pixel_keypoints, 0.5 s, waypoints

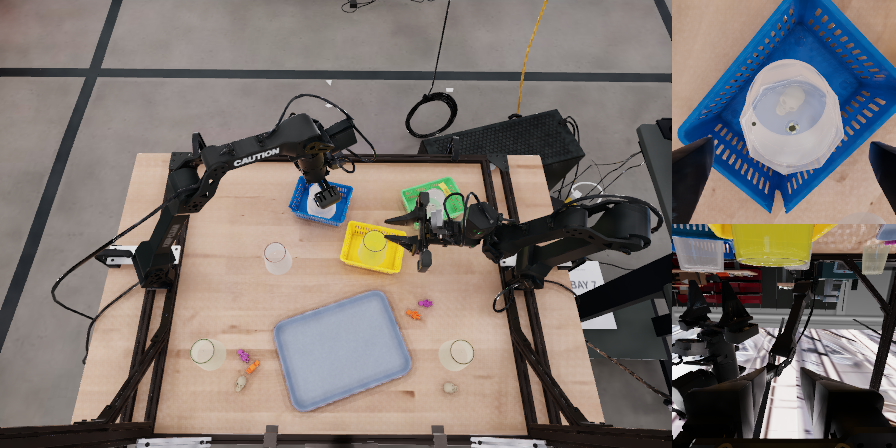R 121 13 914, -100 -6 1, -6 92 -40, 30. L -47 -93 1041, 8 37 93, 46 81 -36, 80. Camera 1030, 1 -41 -91

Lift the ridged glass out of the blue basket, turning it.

R598529509549498514545524518 L479422535493477532477434531
